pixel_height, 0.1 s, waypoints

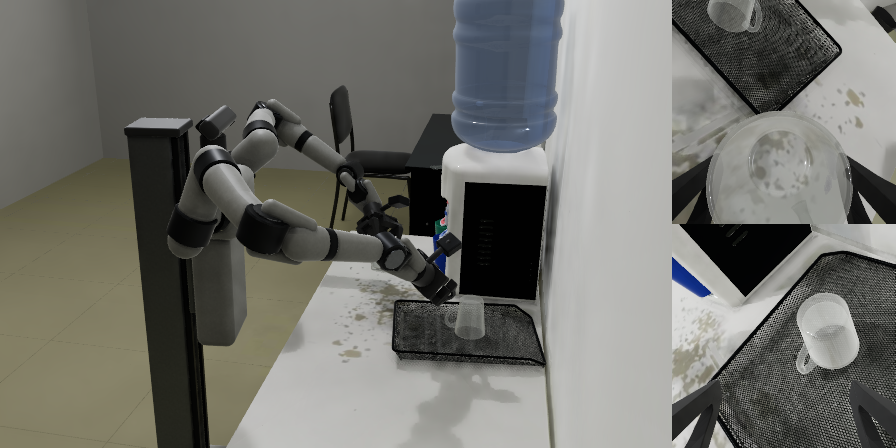R 238 717 1564, 51 56 65, 57 35 -75, 81. L 133 729 1821, 25 53 -81, -73 -44 -51, 72. Base. Camera 873, 0 34 94, 100 0 0

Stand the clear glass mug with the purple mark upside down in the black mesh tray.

R428285160516501500505 L387251147486496506492 B500500500
